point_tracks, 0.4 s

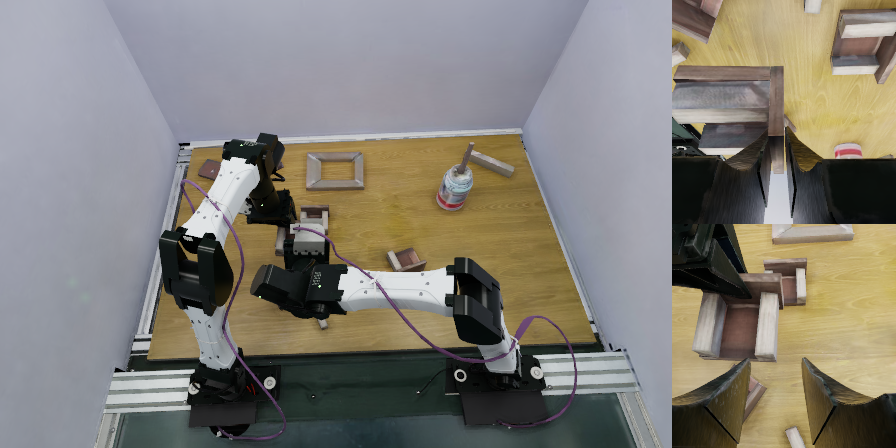R -64 63 879, -3 -61 79, 100 0 5, 41. L -108 3 942, 12 55 83, 4 -84 55, 9. Camera 970, -2 -53 -85
0: (306.3, 291.9, 0.784)
1: (294.2, 252.1, 0.878)
2: (321.1, 252.1, 0.880)
10: (279.6, 194.9, 0.843)
11: (292.2, 220.2, 0.950)
12: (290.9, 230.3, 0.934)

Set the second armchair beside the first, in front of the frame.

0: (304.4, 295.9, 0.792)
1: (295.1, 255.1, 0.886)
2: (321.3, 254.5, 0.884)
10: (280.2, 193.1, 0.852)
11: (292.3, 218.5, 0.959)
12: (291.8, 226.8, 0.946)
